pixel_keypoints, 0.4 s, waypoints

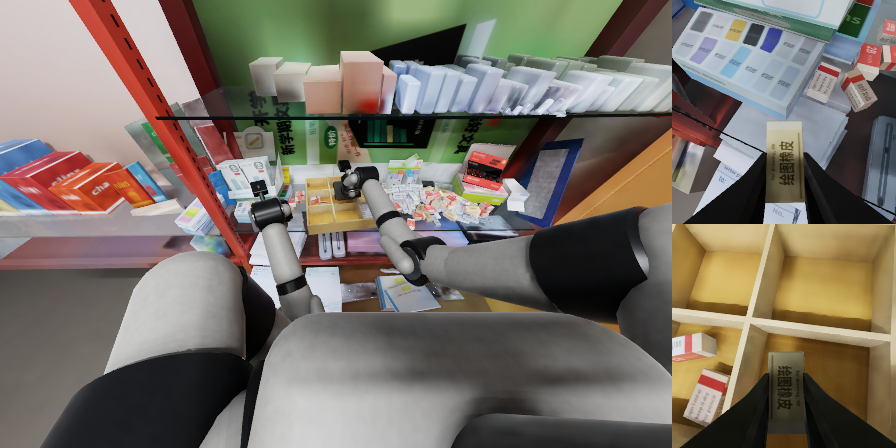R 15 -123 778, -31 5 95, 94 -13 32, 21. L -228 -22 644, -31 -1 95, 91 -30 29, 23. Base. Camera 532, 0 -69 -72

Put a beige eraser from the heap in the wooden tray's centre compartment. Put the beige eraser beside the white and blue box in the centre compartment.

R514449515500458515506457510 L433489501437489495431492505 B500500500
